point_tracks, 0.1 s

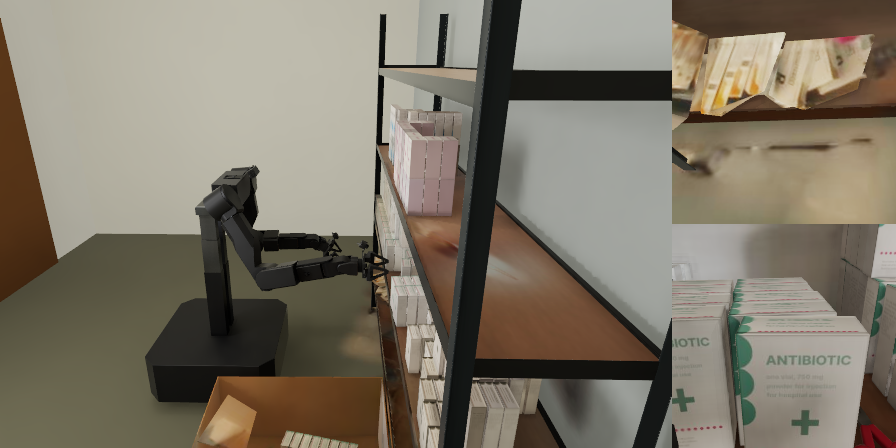R 197 169 1751, 99 3 -11, -12 35 -93, 94. L 21 173 2421, 83 48 28, 2 47 -88, 99. Base. Camera 854, 0 -94 -34
0: (355.5, 265.2, 1.765)
1: (385.7, 260.3, 1.804)
2: (385.4, 272.9, 1.698)
10: (321.5, 245.2, 2.388)
11: (340.2, 261.3, 2.368)
12: (339.5, 249.8, 2.473)
base: (0.000, 0.000, 0.000)

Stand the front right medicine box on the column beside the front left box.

0: (356.7, 266.1, 1.763)
1: (387.1, 261.3, 1.802)
2: (386.6, 274.1, 1.695)
